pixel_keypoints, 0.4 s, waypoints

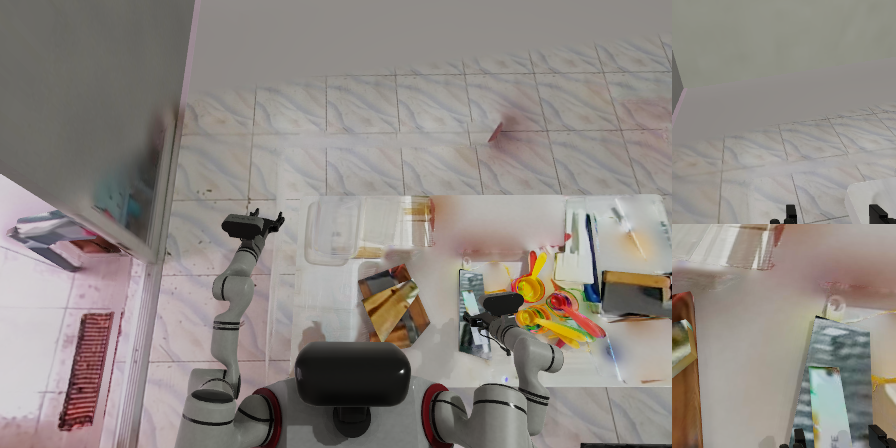R 404 256 1182, -7 -6 100, 99 -16 6, 56. L -199 -27 1220, 13 -54 83, 99 15 -5, 63. Camera 1254, -1 -36 -93

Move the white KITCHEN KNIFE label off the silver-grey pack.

R656656529627640527648633526
